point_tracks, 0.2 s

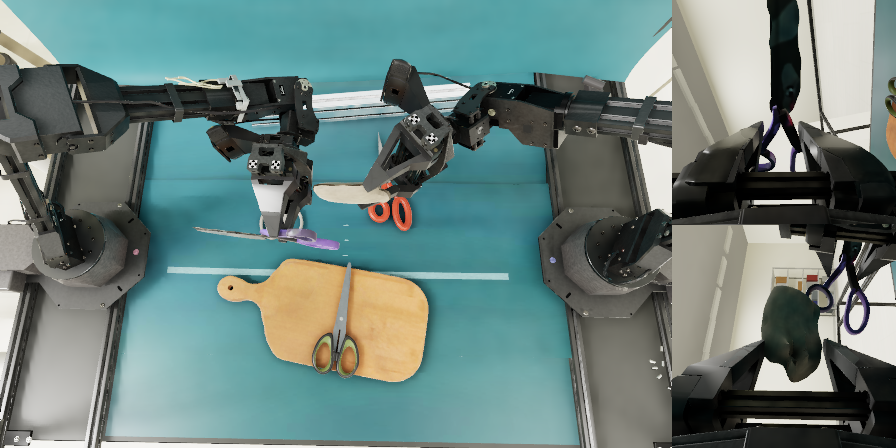R 40 -42 533, -80 56 -22, -4 31 95, 53. L -81 10 582, -11 97 -22, 20 24 95, 32. Camera 806, -1 -29 -96
0: (439.2, 140.6, 0.559)
1: (371.4, 178.3, 0.499)
2: (365.0, 200.9, 0.568)
10: (288.7, 149.4, 0.608)
11: (282.6, 235.1, 0.607)
12: (270.1, 226.6, 0.557)

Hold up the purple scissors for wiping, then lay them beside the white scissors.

0: (428.4, 141.8, 0.564)
1: (359.1, 188.0, 0.524)
2: (357.4, 197.9, 0.555)
10: (287.3, 151.9, 0.620)
11: (278.2, 232.5, 0.593)
12: (274.6, 228.2, 0.574)
